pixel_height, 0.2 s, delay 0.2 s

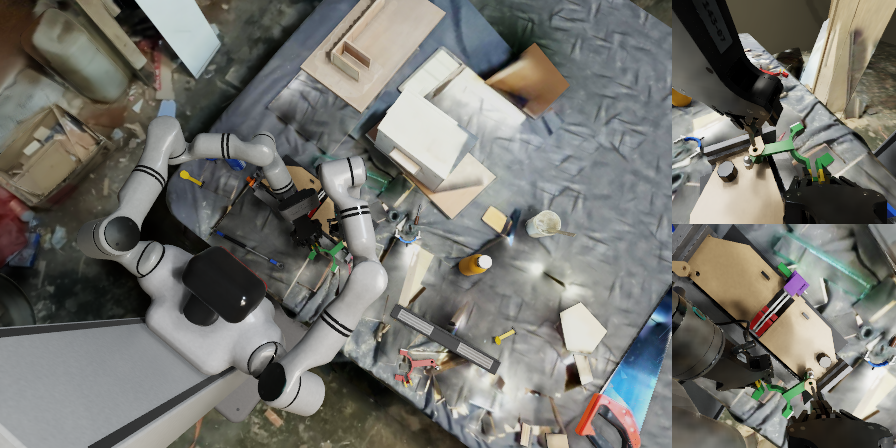R 30 1152 168, 3 97 -25, 99 0 12, 10. L -60 1224 159, 34 70 -62, -87 0 -48, 21. Camera 1321, 0 98 17, 100 0 0

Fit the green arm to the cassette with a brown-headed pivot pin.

R347238155500500500490 L313244097500500500479
